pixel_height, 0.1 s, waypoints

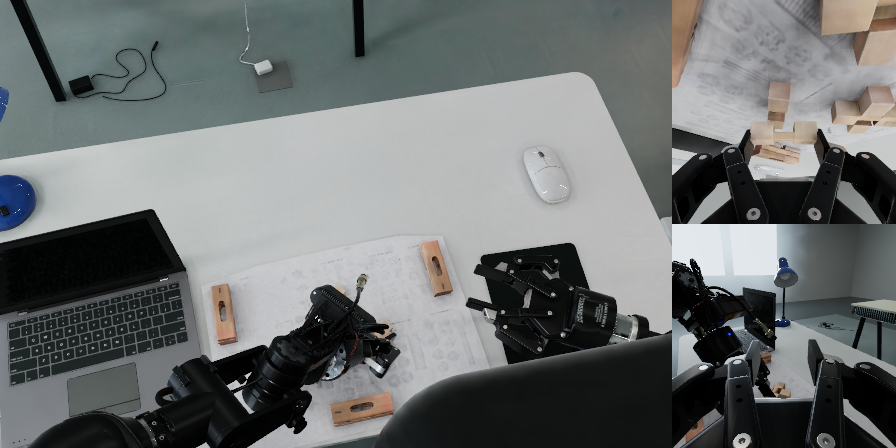R 185 751 282, -95 -1 31, 31 0 95, 45. L 57 921 282, 46 76 46, -76 7 64, 65. Camera 964, 0 90 44, 100 0 0

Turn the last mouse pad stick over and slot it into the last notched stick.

R479288213500500500501 L373325046506500499485
